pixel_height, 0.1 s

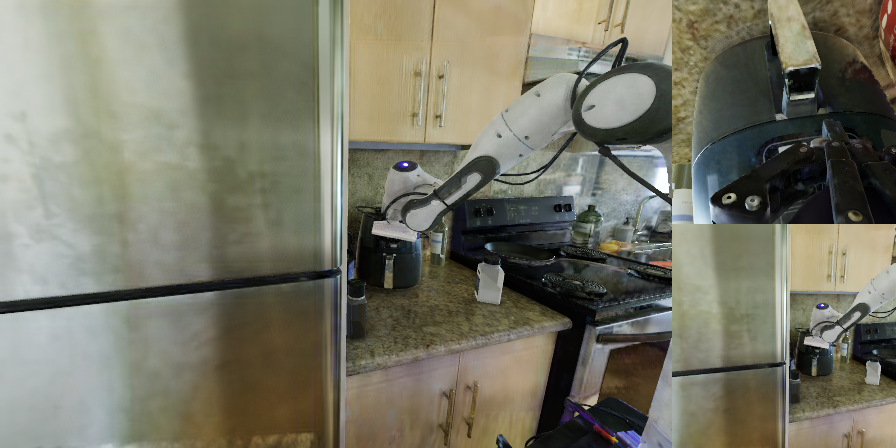R 191 277 897, -2 85 52, -97 -15 21, 0. Camera 487, 0 21 98, 100 0 0

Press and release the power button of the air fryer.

R386245206499498500500
